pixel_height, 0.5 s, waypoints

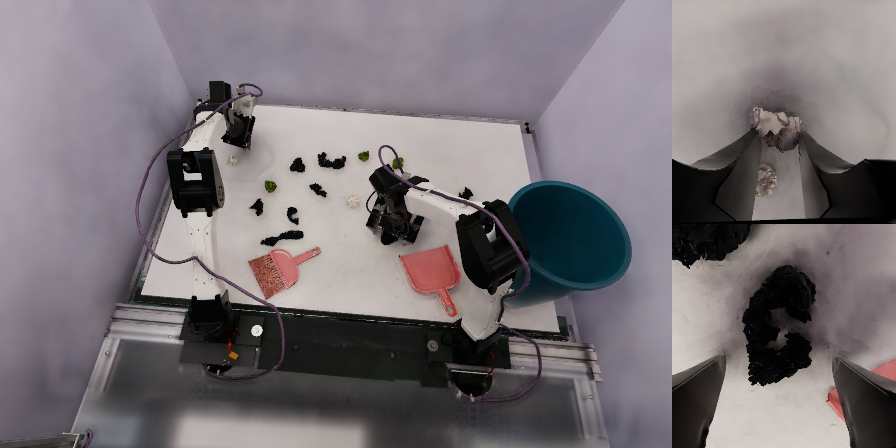R 166 930 446, 11 97 22, 92 -2 -40, 83. L -284 917 761, 17 84 51, 95 1 -32, 27. Camera 947, 1 89 46, 100 -1 0

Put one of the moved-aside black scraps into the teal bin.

R391231022501499501501 L244144031500501500498
